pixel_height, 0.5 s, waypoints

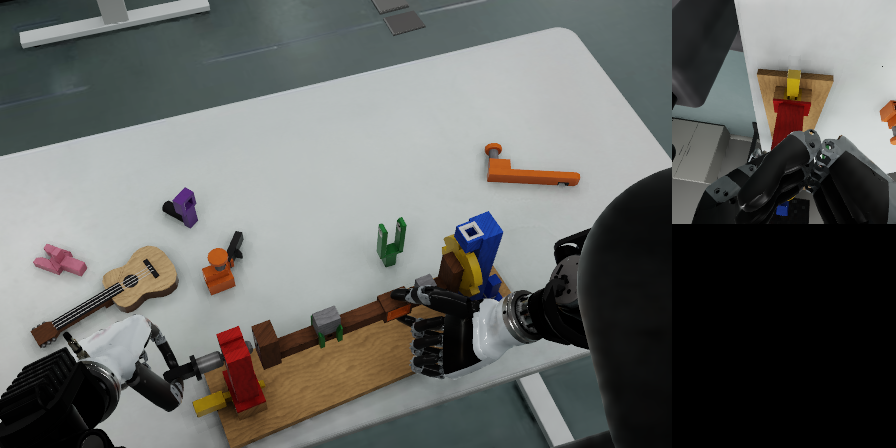R 70 763 424, -76 7 65, 3 100 -8, 27, tips -46 122 179, -52 173 196, -52 124 145, -72 130 134, -91 136 124. L -170 728 318, 66 73 18, -39 13 91, 11, tips 52 118 185, 55 166 195, 55 125 144, 76 130 135, 96 133 126. Camera 858, 0 82 58, 100 0 0

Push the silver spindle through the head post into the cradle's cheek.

R394304095500499500473i500500500 L180375130505500500489t500500500i500500500
